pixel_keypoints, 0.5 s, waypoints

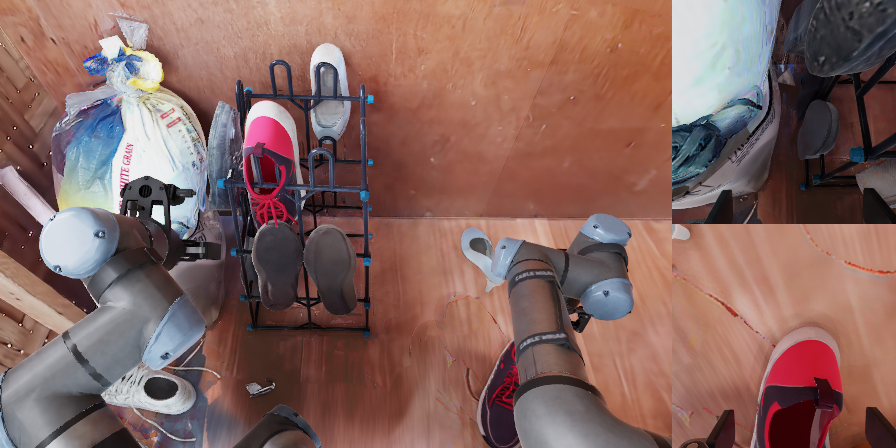R 460 238 985, -10 74 67, 92 33 -22, 88. L -263 49 758, 3 10 99, 100 2 -3, 88. Camera 1065, 0 -56 -83

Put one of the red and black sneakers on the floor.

R715640544670668544714699539
